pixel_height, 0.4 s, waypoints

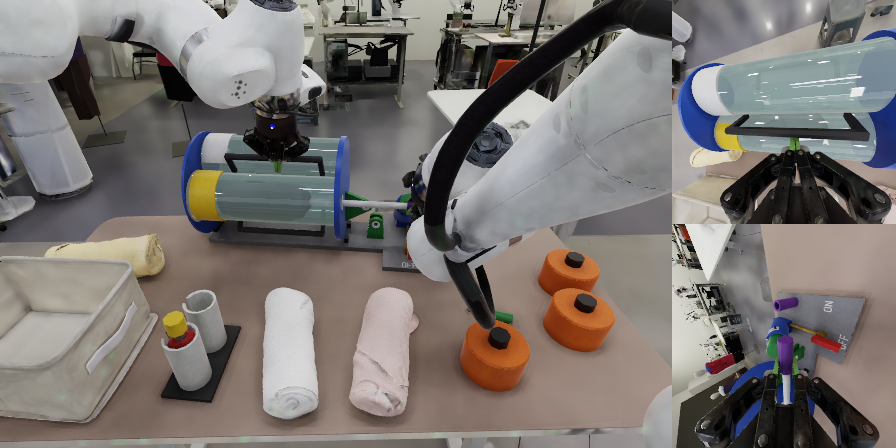R 157 422 679, -6 70 71, -9 70 -71, 22. L -127 339 715, -12 90 43, 99 16 -4, 0. Camera 568, -1 57 82, 100 2 0

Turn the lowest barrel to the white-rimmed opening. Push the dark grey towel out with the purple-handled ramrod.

R385204146500500500478 L278165228
